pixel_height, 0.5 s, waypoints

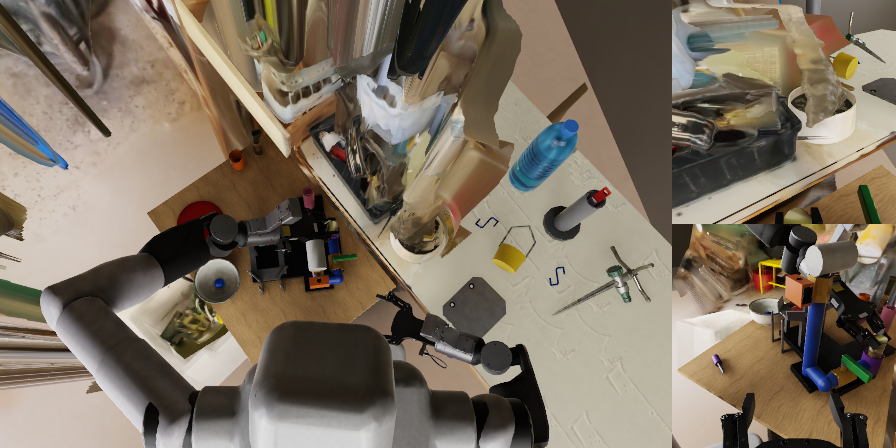R 102 1152 154, -89 26 36, 37 0 93, 70. L 6 1191 363, 88 42 20, 21 3 -98, 25. Camera 1223, 1 95 30, 100 -1 0

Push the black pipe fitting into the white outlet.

R376315071500500500500 L331226031499500501515
